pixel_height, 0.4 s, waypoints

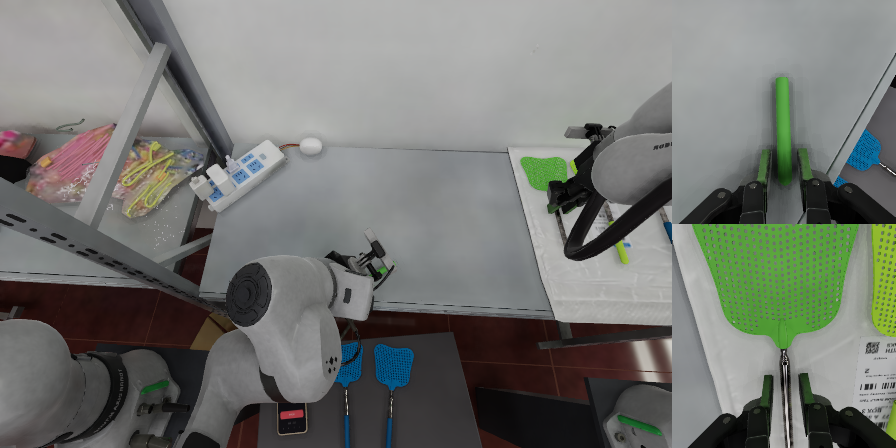R 485 632 326, 0 100 -1, 100 0 -5, 27. L 37 638 162, 43 86 26, 52 0 -85, 27. Camera 654, -3 91 42, 100 3 0

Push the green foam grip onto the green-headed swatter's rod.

R558206016501499500499 L363282016500500500499
